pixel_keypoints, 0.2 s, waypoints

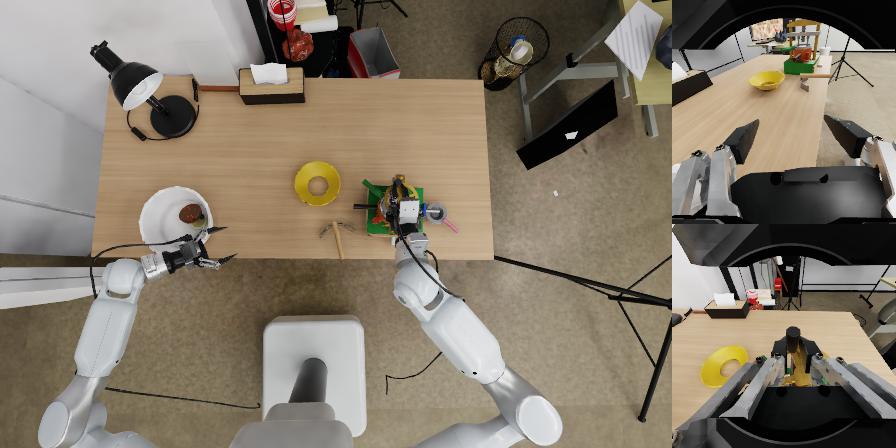R 168 -107 890, -5 -84 55, 100 -5 1, 18. L -323 52 1010, 85 -32 41, 39 91 -12, 89. Camera 1127, 0 -13 -99

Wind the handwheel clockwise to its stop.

R576494500565440500573440499 L356546500403552500389499501
